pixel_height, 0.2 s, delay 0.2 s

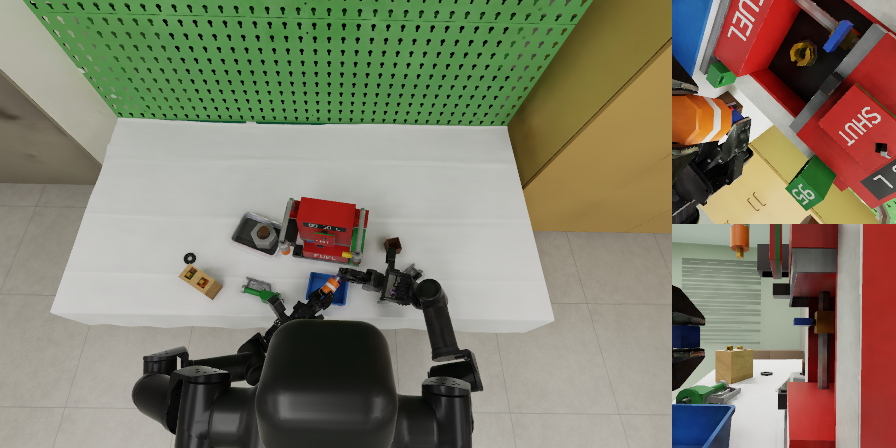R 39 1111 327, -97 0 24, 0 100 1, 16. L -13 1115 259, 68 9 73, 57 -69 -45, 38. Camera 1249, 2 91 42, 100 -2 0

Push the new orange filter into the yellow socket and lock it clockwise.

R344272139500500500484 L326293136500500500462
